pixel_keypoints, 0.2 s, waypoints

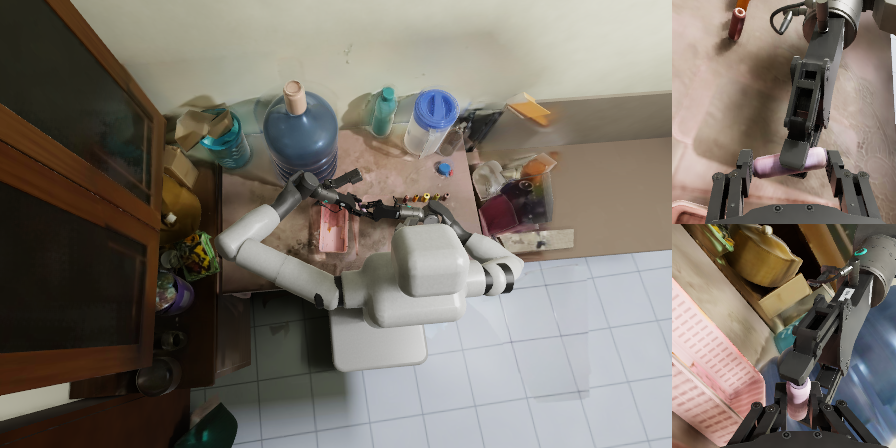R 102 -57 1342, -99 -11 -1, 9 -75 -66, 15. L 95 -64 1339, 76 24 61, 22 78 -58, 56. Camera 1419, 0 -29 -96

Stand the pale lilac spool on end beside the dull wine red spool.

R558483500526481497527473503 L500461499527487496521461502
